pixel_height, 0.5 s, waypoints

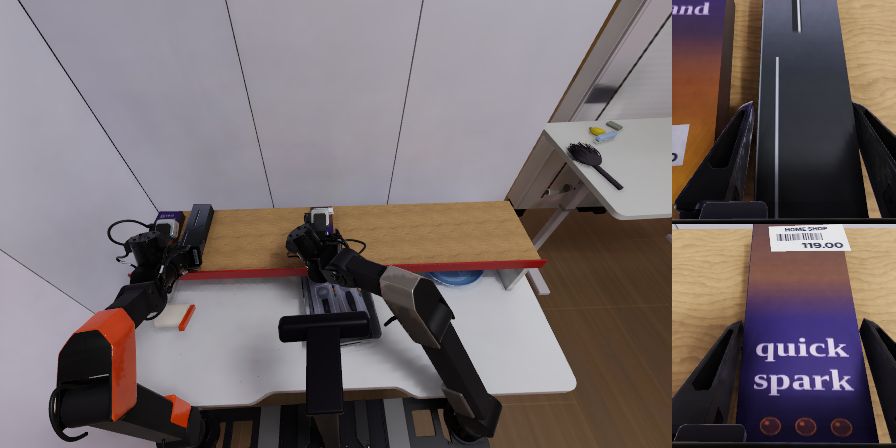R -46 663 527, -4 43 90, 100 1 3, 72. L -398 664 490, -4 49 87, 100 0 4, 60. Camera 840, -1 77 64, 100 1 0

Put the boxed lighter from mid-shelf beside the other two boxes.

R322231197499500498501 L186242201499500500501
